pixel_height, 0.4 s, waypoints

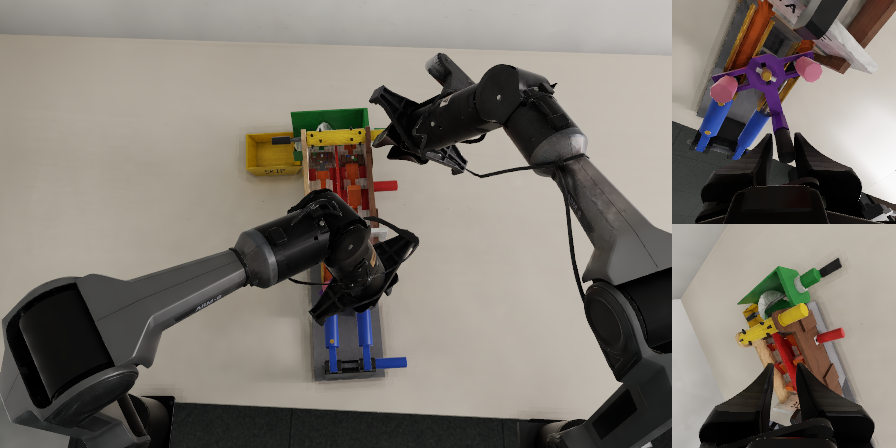R 70 648 388, -53 82 21, 73 57 -37, 21. L 49 704 184, 26 96 -7, 78 -17 61, 21. Camera 840, -1 93 38, 100 1 0

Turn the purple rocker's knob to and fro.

R389145192500500500500 L366302135496504507499
